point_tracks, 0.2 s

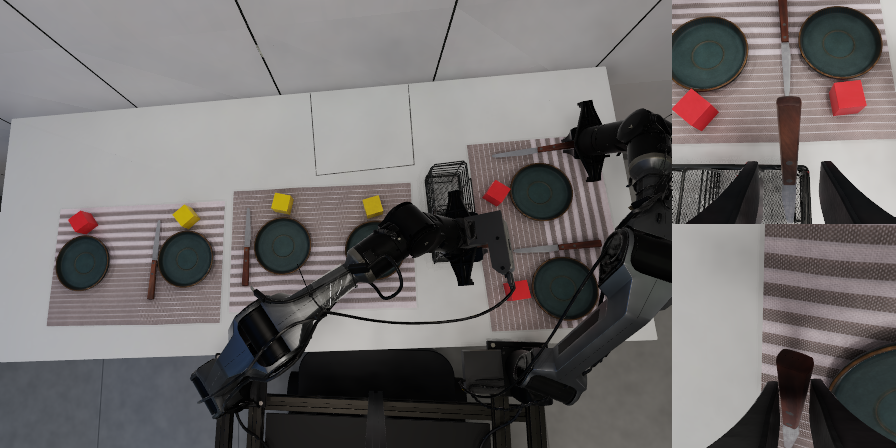R 519 -175 901, -1 -10 100, 17 98 10, 15. L 264 30 748, 69 10 72, 5 98 -18, 33. Camera 979, -9 -19 -98
0: (606.1, 139.0, 0.782)
1: (568.9, 137.0, 0.900)
2: (570.7, 153.0, 0.903)
10: (447.2, 235.1, 0.661)
11: (480.9, 254.7, 0.743)
12: (477.6, 226.2, 0.752)

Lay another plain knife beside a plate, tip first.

0: (606.0, 138.9, 0.782)
1: (569.0, 138.2, 0.900)
2: (570.5, 151.6, 0.903)
10: (447.6, 235.0, 0.662)
11: (481.4, 254.6, 0.743)
12: (478.1, 225.6, 0.753)
